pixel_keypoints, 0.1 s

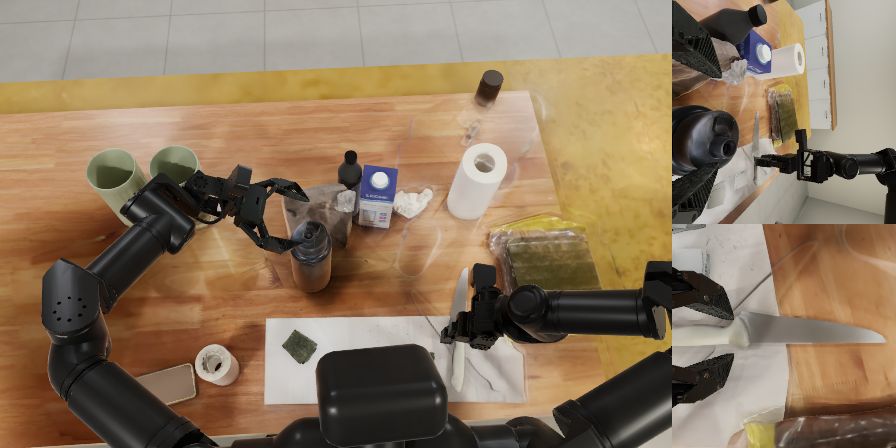R 294 283 1215, 0 43 90, 99 15 -7, 45. L -48 2 1100, 91 25 33, -11 91 -39, 95. Camera 1235, 0 -43 -90

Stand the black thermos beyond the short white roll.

R635660502611675501636681502 L425488516474545518480478518
